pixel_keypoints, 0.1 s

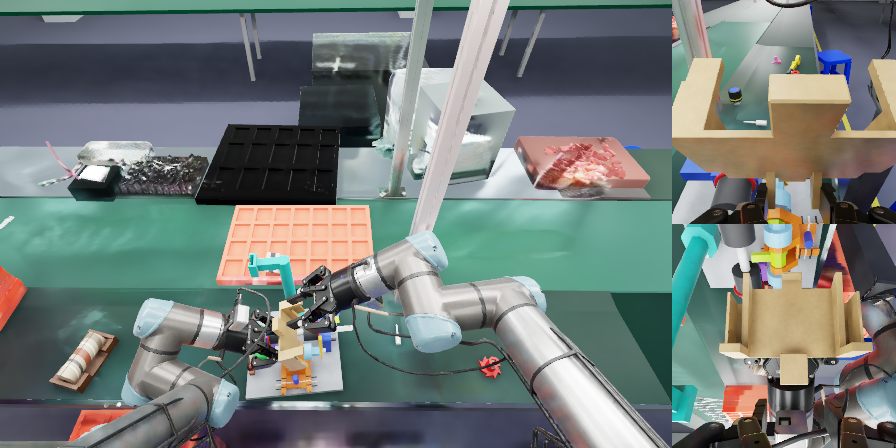R -88 180 735, -82 44 36, 9 73 -68, 50. L -115 284 843, 80 34 49, 9 73 -67, 44. Camera 974, 0 -68 -73

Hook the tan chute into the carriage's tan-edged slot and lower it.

R504604510456614506457656513 L404665500452687516452673484
